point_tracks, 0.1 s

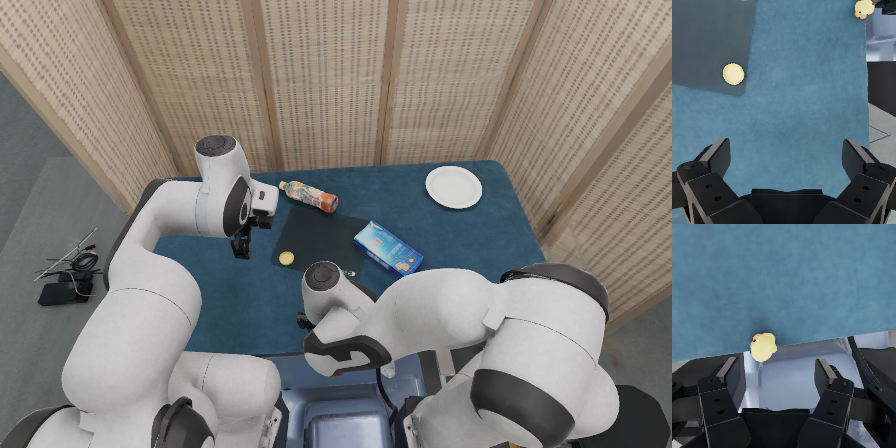R -28 283 1035, 0 56 83, 100 8 -5, 59. L -209 39 953, 0 54 84, -7 84 -54, 85. Camera 1128, 0 -57 -82
0: (324.4, 314.4, 0.935)
1: (310.4, 329.4, 1.037)
2: (340.1, 332.3, 1.033)
10: (240.3, 212.0, 0.852)
11: (246.1, 259.0, 0.925)
12: (254.3, 221.9, 0.982)

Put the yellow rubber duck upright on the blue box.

0: (314.8, 318.1, 0.952)
1: (301.9, 335.1, 1.049)
2: (331.4, 334.6, 1.050)
